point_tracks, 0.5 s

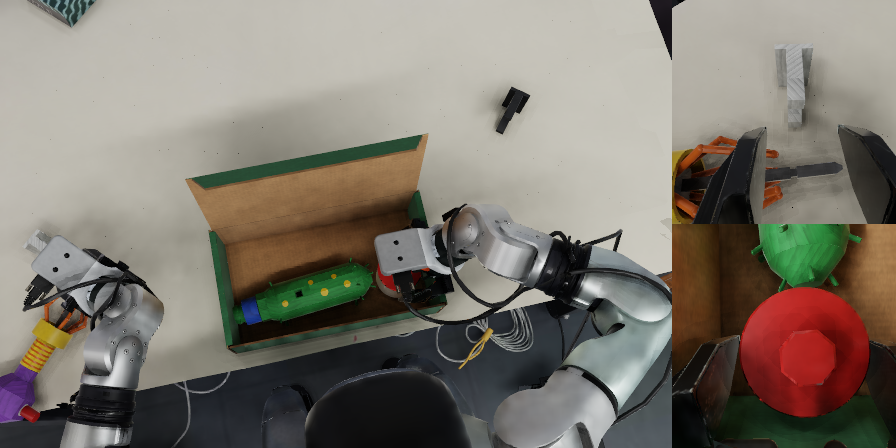R 86 66 907, -49 35 80, -18 -94 30, 66. L -345 58 880, -66 -26 70, 56 -79 24, 39. Camera 933, 0 -27 -96
0: (455.7, 243.8, 0.811)
1: (406.2, 303.5, 0.894)
2: (393.0, 242.6, 0.920)
10: (112.4, 299.5, 0.796)
11: (87.6, 250.1, 0.887)
12: (58.0, 286.6, 0.873)

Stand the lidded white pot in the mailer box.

0: (461.2, 238.3, 0.788)
1: (410.2, 300.1, 0.871)
2: (396.8, 238.5, 0.896)
10: (92.8, 289.0, 0.822)
11: (72.0, 240.7, 0.913)
12: (41.8, 276.3, 0.899)
